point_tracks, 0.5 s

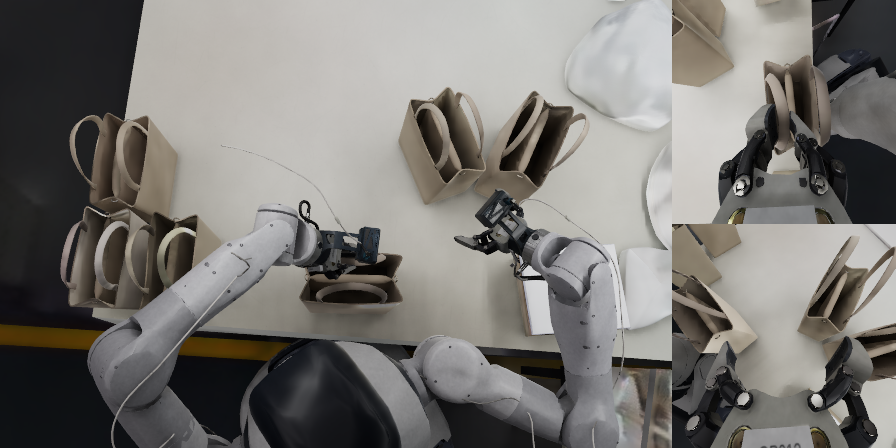R 291 -19 1178, -61 -42 67, 68 -71 18, 126. L 34 80 1167, 59 25 77, -11 97 -23, 15. Camera 1510, 0 -22 -97
0: (520.6, 239.7, 1.097)
1: (451.1, 239.9, 1.165)
2: (494.9, 190.7, 1.190)
10: (316.7, 249.8, 1.075)
11: (351.2, 270.3, 1.162)
12: (352.9, 253.8, 1.171)

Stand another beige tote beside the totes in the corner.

10: (316.7, 248.2, 1.066)
11: (352.4, 264.6, 1.156)
12: (353.3, 255.2, 1.160)
